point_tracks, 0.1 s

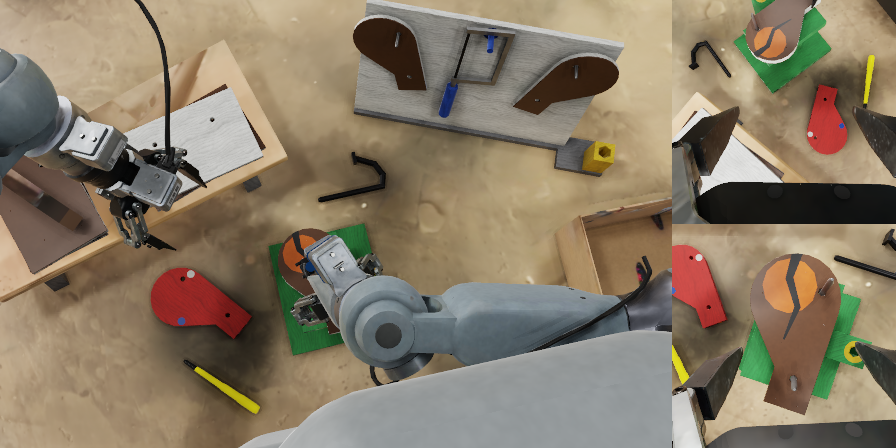R -12 86 1025, -20 -6 98, 82 -55 14, 94. L -197 -9 936, 46 39 80, -39 90 -21, 92. Camera 1191, 0 -23 -97
0: (345.8, 295.0, 0.908)
1: (295.8, 304.3, 1.017)
2: (359.6, 260.7, 1.033)
10: (126.6, 177.9, 0.840)
11: (170.7, 255.4, 0.924)
12: (207.2, 180.5, 0.948)

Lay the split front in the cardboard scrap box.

0: (342.1, 294.7, 0.938)
1: (294.7, 303.1, 1.048)
2: (356.7, 261.5, 1.063)
10: (126.5, 178.1, 0.840)
11: (170.4, 255.9, 0.924)
12: (207.2, 180.2, 0.948)
